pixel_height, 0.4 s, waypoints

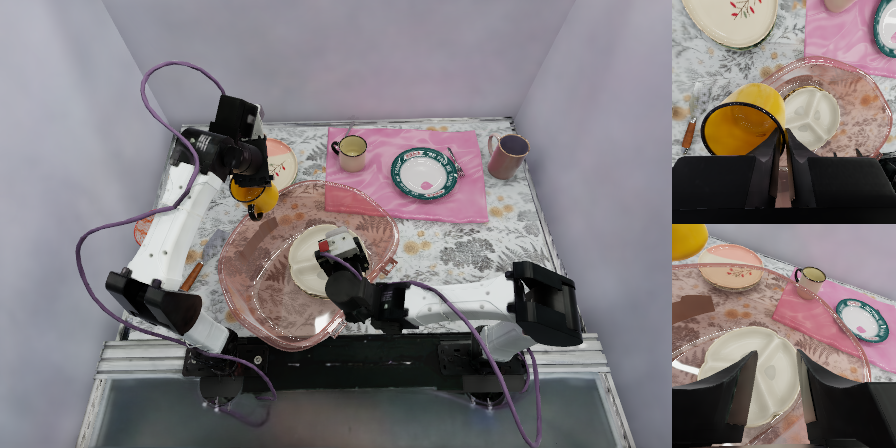R -12 756 396, -24 12 96, 94 -20 26, 41. L -170 666 506, 14 81 57, 98 -17 0, 5. Camera 952, -2 86 51, 100 3 0

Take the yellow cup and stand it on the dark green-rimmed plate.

R310249207505506503501 L290191279502484498495
